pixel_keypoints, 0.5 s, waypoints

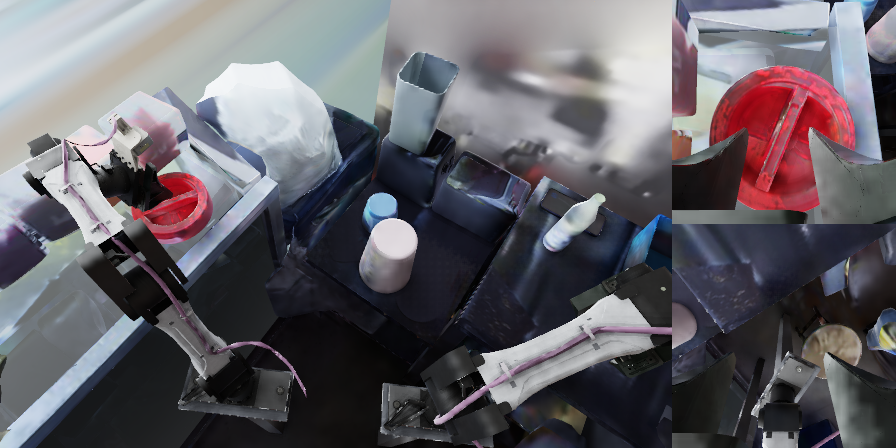R 436 182 667, 43 30 85, 37 80 -47, 80. L -379 -82 869, 52 -28 81, 79 53 -32, 54. Camera 1181, 2 -51 -86

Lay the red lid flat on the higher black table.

R774655499743621500786710497 L288484570347475564328454561
